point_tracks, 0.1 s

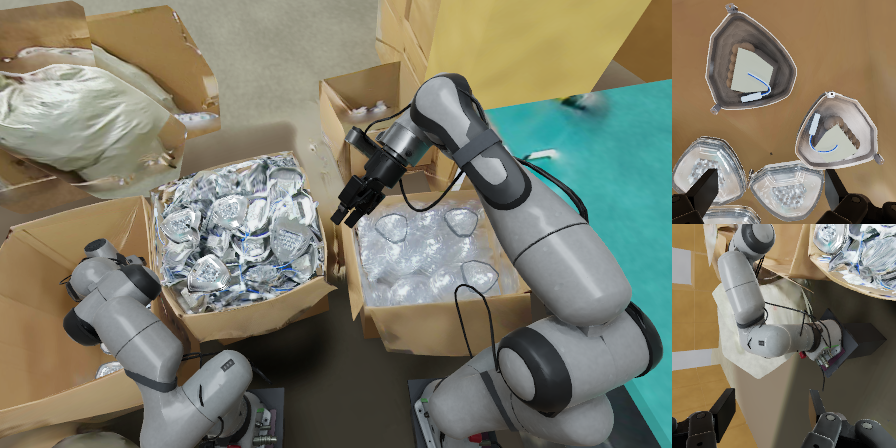R 15 -6 760, -61 77 20, 44 12 89, 64. L -800 311 1447, 2 69 72, 100 -4 1, 88. Camera 1551, -3 -54 -84
0: (378.7, 176.5, 0.736)
1: (334.3, 218.7, 0.722)
2: (350.9, 223.6, 0.797)
10: (125.3, 284.0, 1.360)
11: (152.0, 300.3, 1.448)
12: (125.1, 301.5, 1.446)

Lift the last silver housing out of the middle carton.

0: (362.8, 182.0, 0.759)
1: (317.5, 220.9, 0.748)
2: (335.9, 226.5, 0.821)
10: (119.7, 279.5, 1.329)
11: (147.1, 297.2, 1.413)
12: (119.9, 298.0, 1.414)
